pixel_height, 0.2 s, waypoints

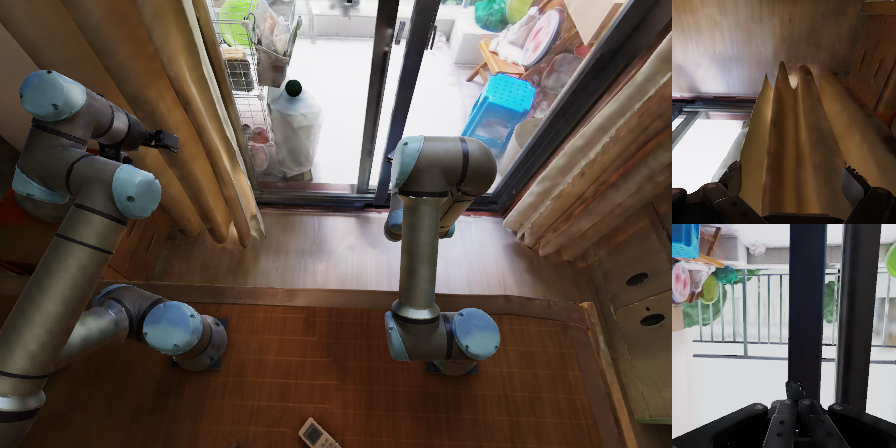R 252 891 800, 13 -7 99, -99 1 13, 0. L -417 651 560, 2 89 45, -100 0 4, 87. Camera 1057, 1 88 48, 100 -2 0

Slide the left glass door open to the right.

R397131127521502498499
